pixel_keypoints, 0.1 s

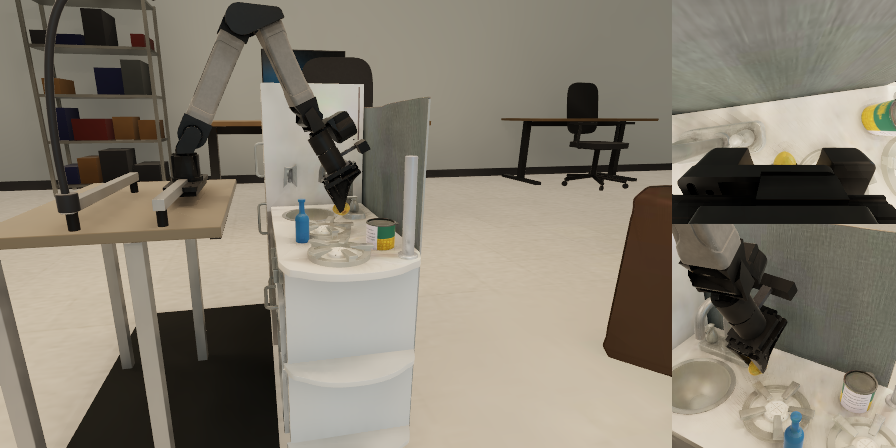R 9 -46 1040, 50 83 24, 5 25 -97, 29. Camera 281, 0 -96 -27

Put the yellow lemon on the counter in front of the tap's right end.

R482429507503482507505488515
